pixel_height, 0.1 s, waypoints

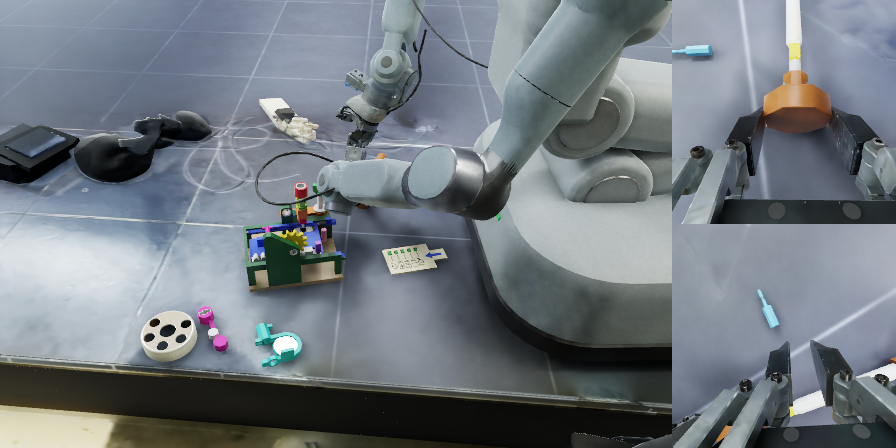R 39 810 1189, -29 95 10, 56 9 82, 18. L 70 845 1073, 19 69 70, 96 1 -26, 48. Camera 873, 0 65 76, 100 0 0

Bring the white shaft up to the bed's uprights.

R357157070493525496506 L363200028500499500455
